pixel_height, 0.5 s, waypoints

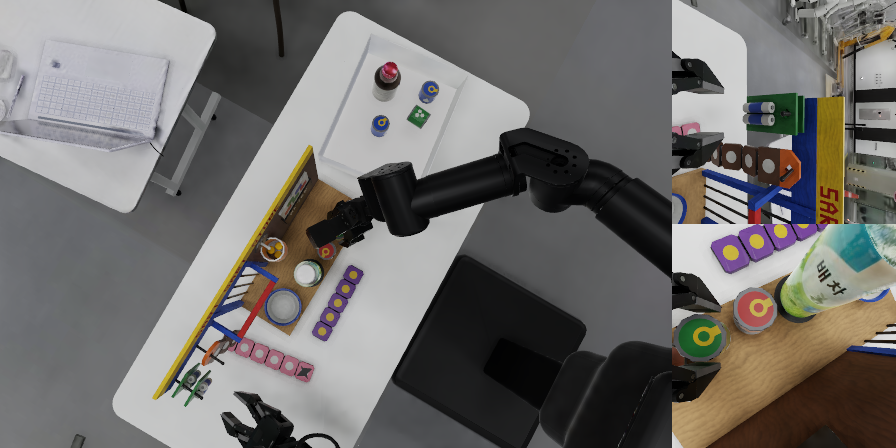R 10 1091 87, -30 94 -17, -49 0 87, 51. L -197 925 -277, -77 45 45, 51 -1 86, 40. Camera 1151, 0 100 9, 100 0 0

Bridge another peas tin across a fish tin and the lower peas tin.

R345224113502497499500 L235407225500500500501
